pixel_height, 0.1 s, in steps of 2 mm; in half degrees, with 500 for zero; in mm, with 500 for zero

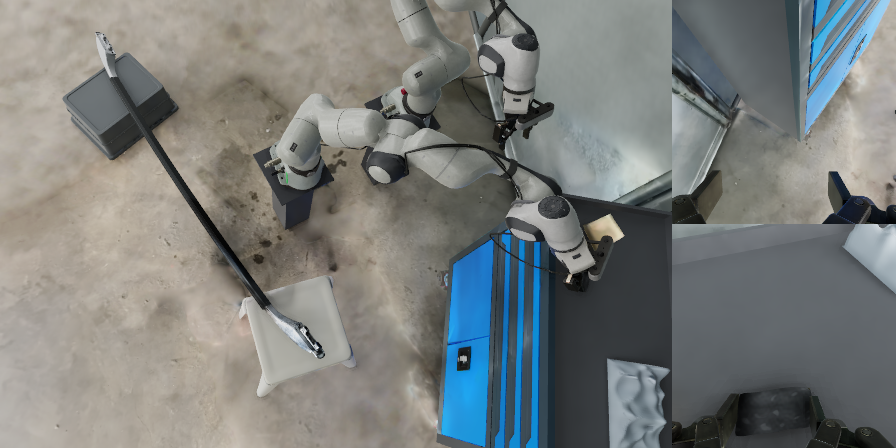R 853 1329 275, 60 72 -37, -51 -1 -86, 61. L 708 1363 714, 26 88 -41, -88 4 -47, 88. Camera 2312, 10 95 30, 99 -10 0

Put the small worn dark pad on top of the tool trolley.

R584279492500500500515
